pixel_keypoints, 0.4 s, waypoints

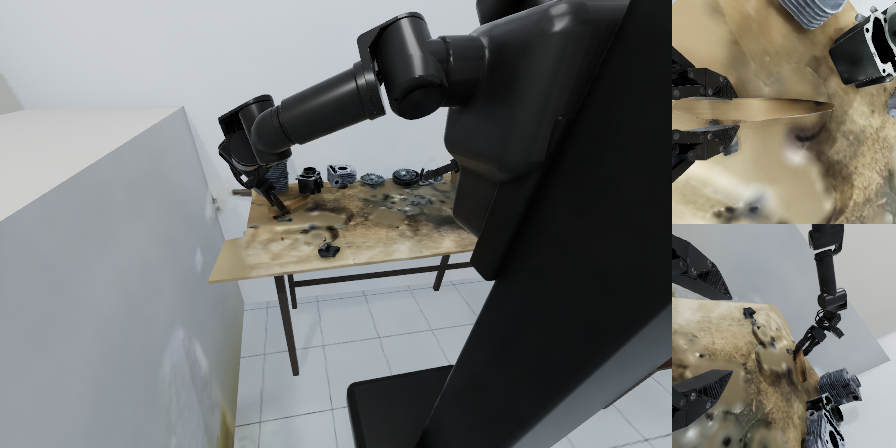R 331 -172 923, -93 37 5, 4 -3 100, 84. L -224 -59 1030, 32 58 75, 69 40 -60, 30. Camera 555, 0 -83 -55

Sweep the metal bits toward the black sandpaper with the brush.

R621411500596426493586433505 L432452484451486485446480480
